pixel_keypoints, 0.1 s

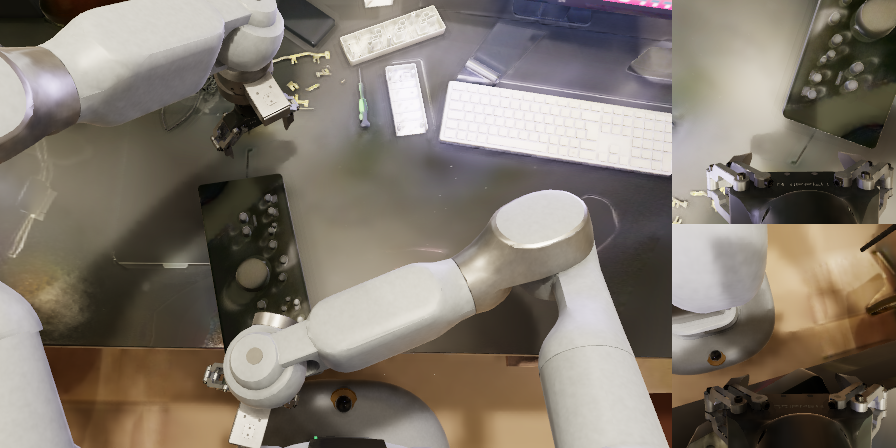R -144 274 903, -23 37 90, -95 -29 -12, 102. L -129 -136 931, -4 33 94, -85 49 -20, 102. Camera 962, -1 -29 -96

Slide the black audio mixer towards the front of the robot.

R427731502454758501384728502 L417325500393405500455356500
